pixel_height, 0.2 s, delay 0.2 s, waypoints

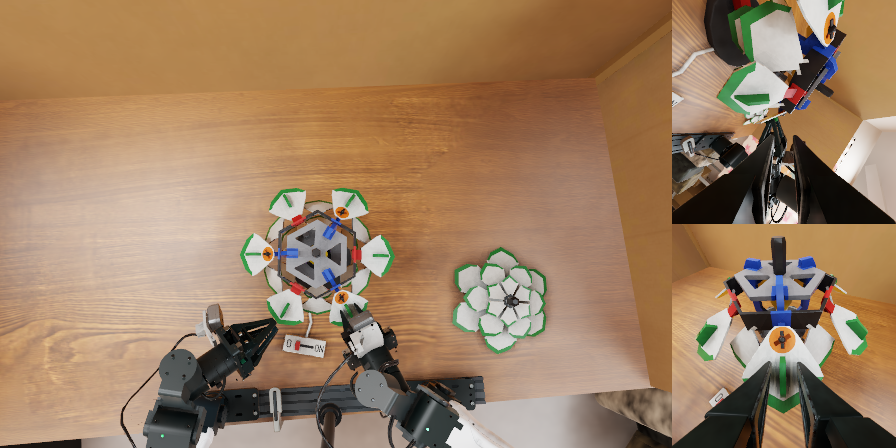R 41 920 -64, -41 48 77, 89 2 46, 25. L -115 882 -86, 77 34 53, -4 -81 58, 19. Camera 1115, 1 99 12, 100 -1 0

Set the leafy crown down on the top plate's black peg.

R351315200501499502501 L270327233501500500501
